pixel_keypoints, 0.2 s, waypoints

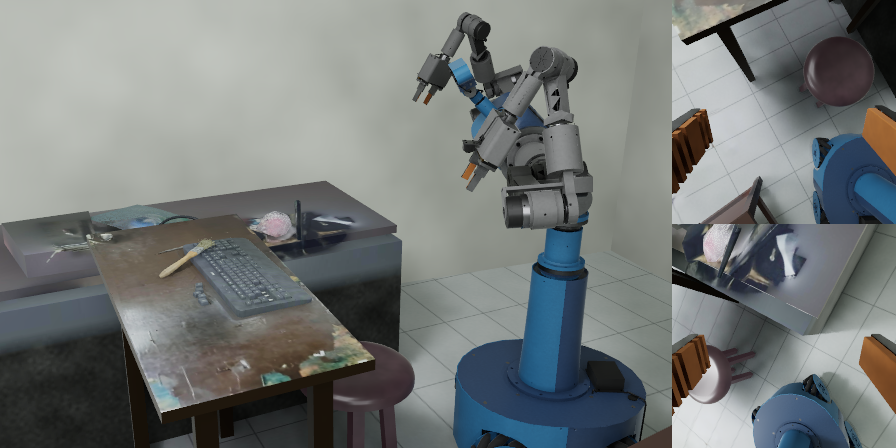R 291 -426 2554, -46 83 32, 58 1 82, 68. L 291 -97 1632, -46 81 36, 3 -39 92, 68. Base. Camera 784, 0 -94 -34

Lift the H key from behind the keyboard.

R602267500578311500591317500 L662363500630424500635444500 B510500490
